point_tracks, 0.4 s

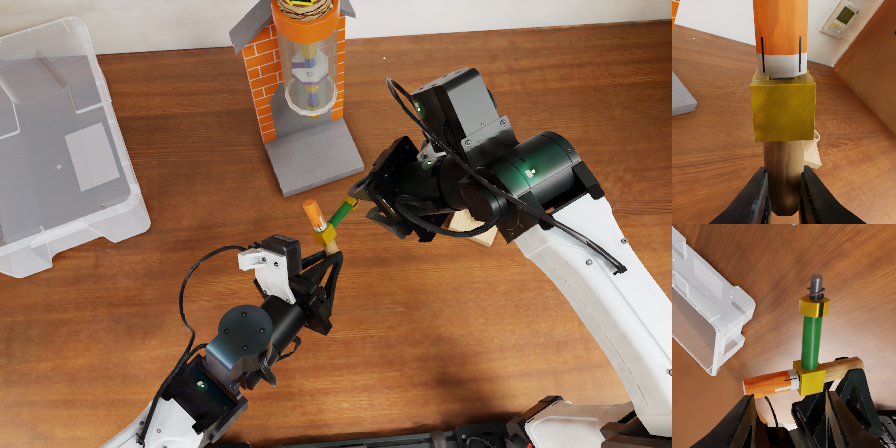R 36 -28 666, -60 9 80, 60 72 36, 33. L -6 46 737, 58 -66 48, 74 19 -64, 15. Camera 893, 0 -37 -93
0: (440.8, 185.7, 0.570)
1: (352.9, 184.0, 0.656)
2: (378.6, 216.7, 0.676)
10: (273.6, 326.7, 0.680)
11: (341.0, 262.1, 0.726)
12: (321.6, 256.1, 0.749)

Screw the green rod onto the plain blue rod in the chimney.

0: (428.6, 192.4, 0.591)
1: (347.1, 193.0, 0.680)
2: (372.3, 224.3, 0.697)
10: (273.4, 326.8, 0.676)
11: (336.0, 258.8, 0.725)
12: (324.9, 255.5, 0.738)
